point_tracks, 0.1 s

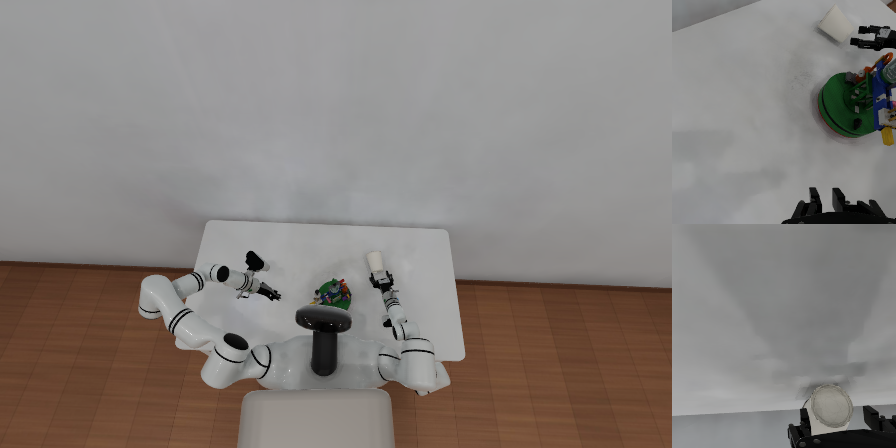R 191 223 1527, -15 -49 86, -99 14 -9, 61. L -233 273 1368, 44 37 82, 67 47 -57, 17. Camera 1473, 1 -50 -86
0: (387.6, 293.4, 1.424)
1: (389.0, 273.8, 1.530)
2: (370.9, 276.7, 1.523)
10: (257.0, 287.3, 1.269)
11: (278.9, 297.0, 1.357)
12: (273.4, 291.4, 1.378)

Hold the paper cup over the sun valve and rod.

0: (386.3, 290.8, 1.435)
1: (387.8, 271.5, 1.542)
2: (369.6, 274.4, 1.534)
10: (257.0, 287.3, 1.269)
11: (278.9, 296.9, 1.357)
12: (273.5, 291.4, 1.378)
